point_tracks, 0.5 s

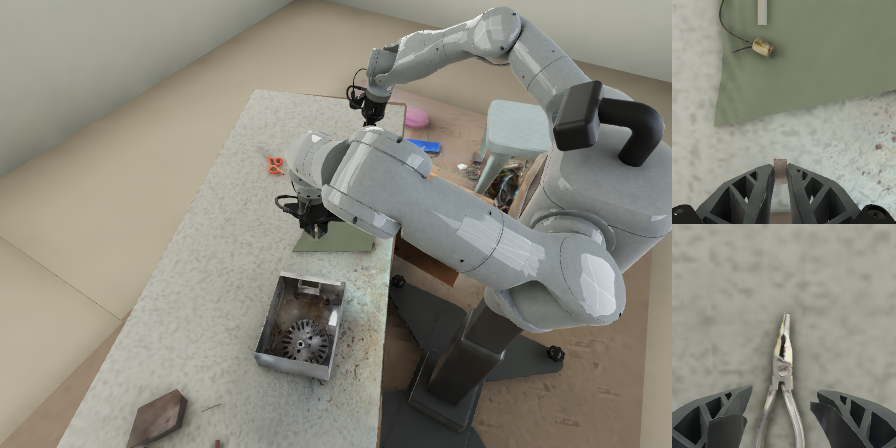R 106 -288 1244, -16 60 78, 21 -76 62, 43. L -50 31 943, 0 62 79, 98 16 -12, 7. Camera 853, 0 -63 -78
0: (376.6, 106.5, 1.150)
1: (366.5, 143.0, 1.224)
2: (369.4, 131.4, 1.263)
10: (314.0, 204.9, 0.849)
11: (321.2, 237.0, 0.942)
12: (310.9, 235.3, 0.945)

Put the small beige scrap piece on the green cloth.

0: (376.7, 106.5, 1.150)
1: (366.5, 143.1, 1.224)
2: (369.4, 131.3, 1.264)
10: (328.1, 183.5, 0.963)
11: (331.7, 213.5, 1.058)
12: (324.8, 212.2, 1.060)
